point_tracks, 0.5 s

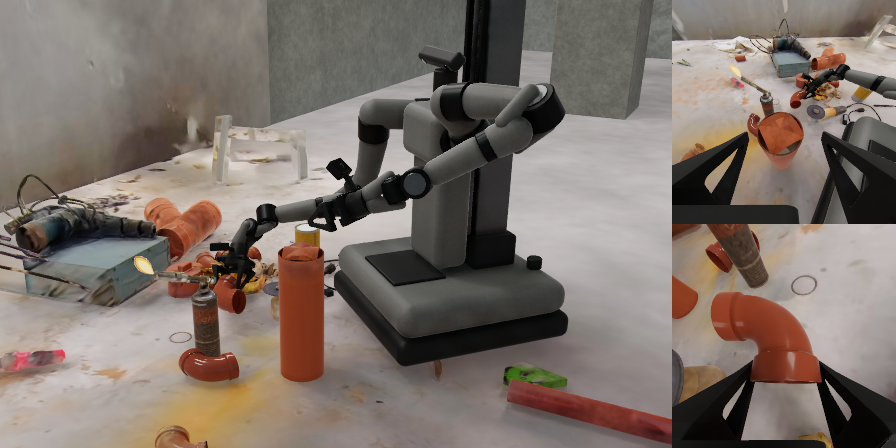R -309 185 2120, -18 88 -43, -88 5 47, 69. L -27 -17 1669, -74 25 63, 57 -28 77, 89. Camera 974, 0 -94 -34
0: (238.7, 250.6, 2.171)
1: (241.4, 288.0, 2.099)
2: (216.5, 288.2, 2.141)
10: (364.3, 202.1, 1.594)
11: (337.7, 210.0, 1.712)
12: (309.9, 223.3, 1.627)

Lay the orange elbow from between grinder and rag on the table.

0: (237.2, 231.0, 2.151)
1: (234.3, 268.2, 2.089)
2: (220.8, 268.6, 2.111)
10: (364.3, 202.2, 1.594)
11: (337.8, 209.9, 1.712)
12: (309.8, 223.3, 1.627)
